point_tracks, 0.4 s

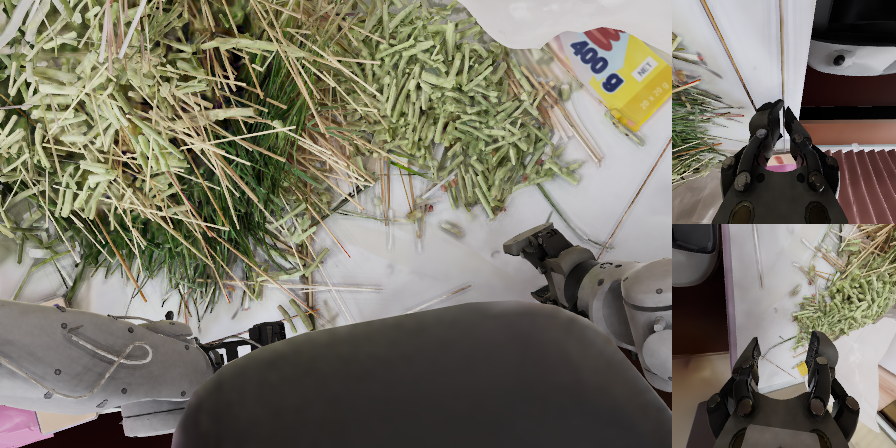R 227 47 912, -30 -16 94, -38 -89 -27, 66. L -171 196 993, 0 18 98, 17 97 -18, 1. Camera 1033, 0 -17 -99
0: (591.7, 288.0, 0.799)
1: (540.4, 295.6, 0.923)
2: (517.8, 231.7, 0.901)
10: (183.7, 378.9, 0.875)
11: (202.8, 385.8, 0.991)
12: (200.6, 369.4, 0.994)

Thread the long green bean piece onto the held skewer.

0: (591.7, 288.1, 0.799)
1: (540.3, 295.5, 0.923)
2: (517.8, 231.7, 0.900)
10: (184.0, 378.9, 0.876)
11: (203.0, 385.5, 0.993)
12: (200.8, 369.7, 0.996)
